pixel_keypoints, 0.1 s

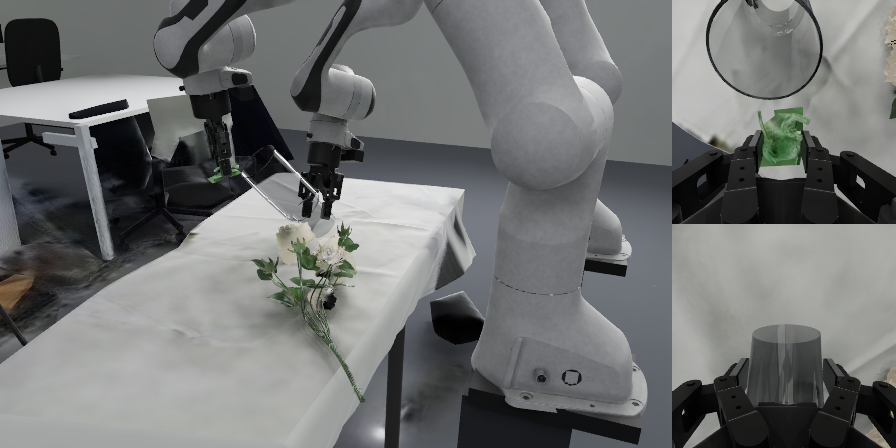R -45 -25 1376, -14 99 -2, 60 7 -80, 66. L -231 -119 1245, 12 91 40, 37 33 -87, 33. Camera 526, 1 -94 -35

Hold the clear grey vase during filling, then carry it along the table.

R485402497476480488486481511 L375327504388414517386411493
